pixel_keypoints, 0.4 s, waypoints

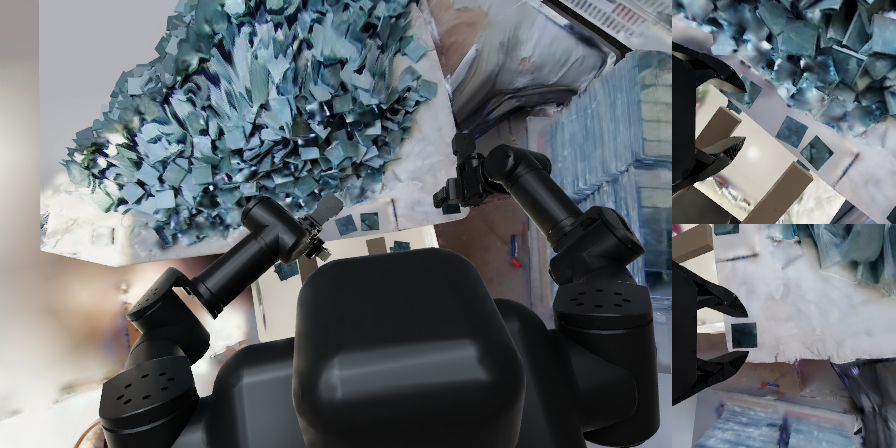R 310 -56 1196, 0 21 98, 100 -5 1, 59. L -60 48 1174, 10 8 99, 75 65 -13, 75. Camera 1166, 0 -25 -97

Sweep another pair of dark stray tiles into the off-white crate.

R627450500598471500630468500 L508511519520534522505482513
